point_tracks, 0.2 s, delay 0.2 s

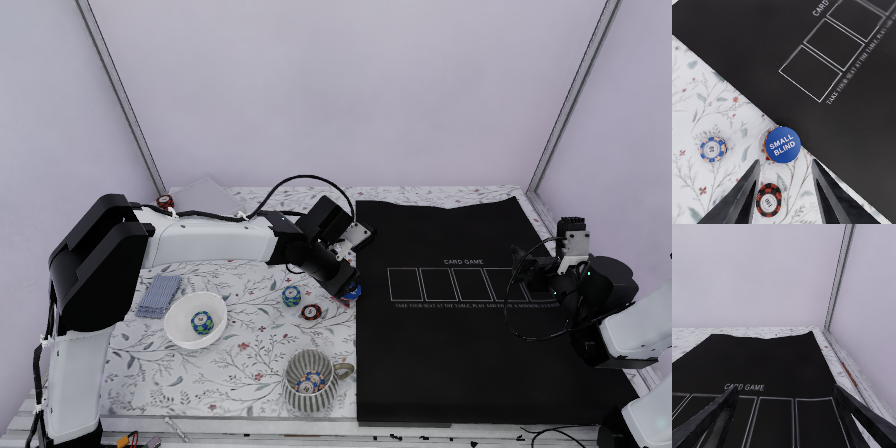R 418 55 753, -4 -56 83, 100 -3 3, 95. L 20 116 760, 43 39 81, 63 52 -59, 50. Camera 680, -2 -74 -67
0: (570.4, 291.4, 0.653)
1: (509.8, 251.3, 0.751)
2: (563.9, 249.6, 0.755)
10: (318.5, 261.7, 0.663)
11: (356.5, 289.7, 0.740)
12: (335.2, 269.4, 0.781)

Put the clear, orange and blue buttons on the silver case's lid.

0: (570.4, 291.5, 0.653)
1: (509.8, 251.2, 0.751)
2: (563.9, 249.5, 0.755)
10: (318.8, 268.4, 0.693)
11: (362.0, 301.6, 0.756)
12: (328.5, 269.3, 0.823)
